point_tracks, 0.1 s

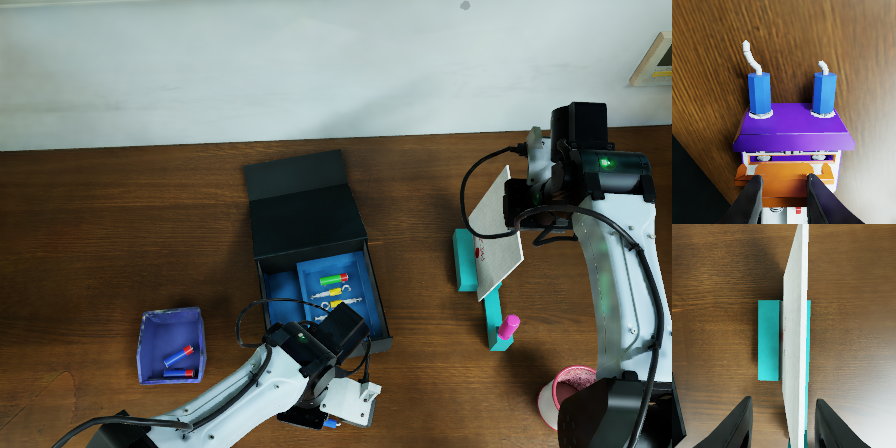R 269 -15 817, -6 13 99, 100 5 6, 30. L -38 271 857, 0 48 88, -21 86 -47, 19. Camera 941, -1 -47 -88
0: (555.9, 199.4, 0.698)
1: (502.2, 212.8, 0.815)
2: (535.2, 214.4, 0.818)
10: (307.3, 381.2, 0.752)
11: (308.2, 412.0, 0.848)
12: (314.1, 386.8, 0.867)

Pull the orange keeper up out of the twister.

0: (555.9, 199.5, 0.698)
1: (502.1, 212.9, 0.815)
2: (535.3, 214.5, 0.818)
10: (306.9, 381.7, 0.749)
11: (309.3, 407.8, 0.849)
12: (313.2, 391.4, 0.860)
